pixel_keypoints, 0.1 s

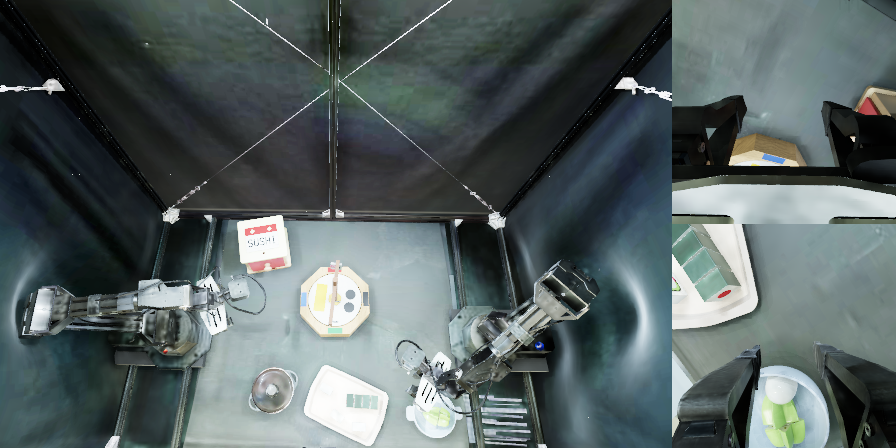R 212 445 1058, -41 36 84, 56 -63 54, 41. L -311 243 1069, 19 35 92, -39 -83 40, 64. Camera 1247, 1 -44 -90

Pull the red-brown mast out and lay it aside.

R597710523564728514570705513 L369619500386609500394650500
